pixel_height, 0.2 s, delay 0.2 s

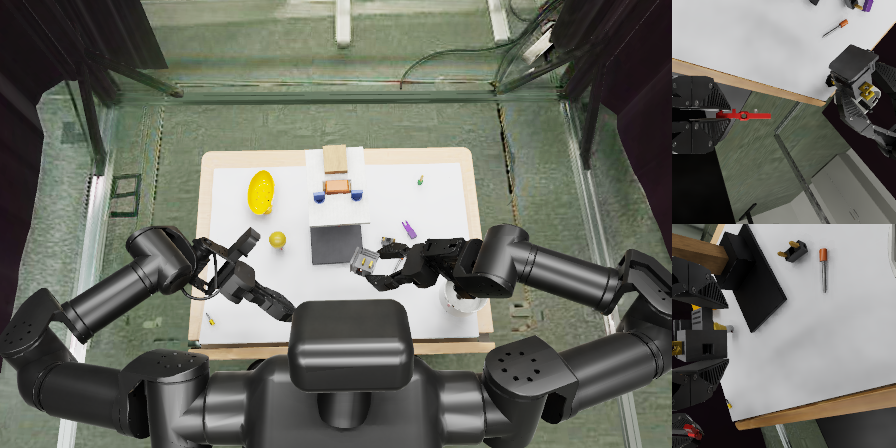R 101 1155 305, -62 76 18, -41 -12 -90, 59. L -96 1152 195, 75 54 -39, 12 -69 -72, 9. Camera 1334, 1 94 34, 100 -1 0

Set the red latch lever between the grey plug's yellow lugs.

R376267178500500500487 L305301207473479489491
